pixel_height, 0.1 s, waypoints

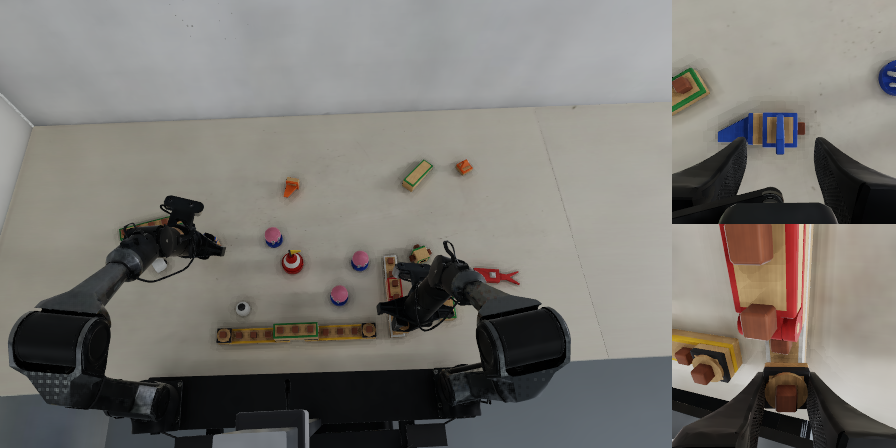R 153 969 182, -26 94 -23, 96 27 1, 30. L -301 929 358, 10 93 36, 96 -1 -26, 51. Camera 1013, 1 92 40, 100 -1 0

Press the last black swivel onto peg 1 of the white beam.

R400325044499500500470 L201242084500501500501
